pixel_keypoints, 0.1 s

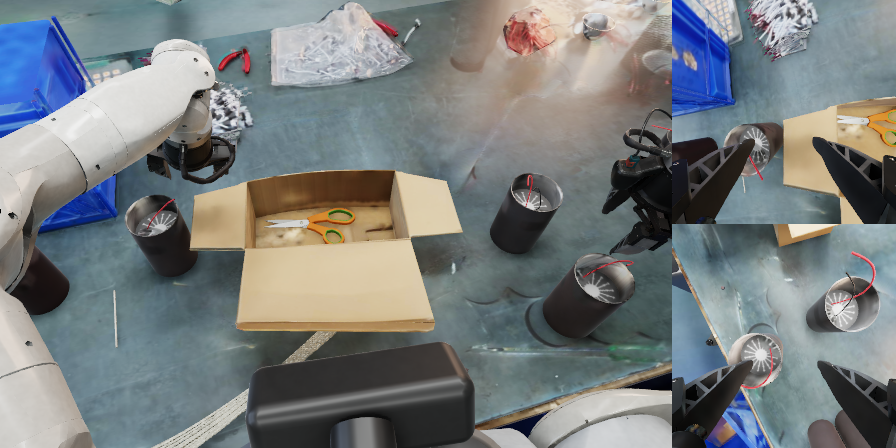R 462 9 761, -17 55 82, 18 -80 57, 82. L -260 -85 830, -20 35 91, 98 1 21, 72. Camera 849, 0 -58 -82

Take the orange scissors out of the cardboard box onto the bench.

R834440500784547500774472500 L418376533448430525394424536
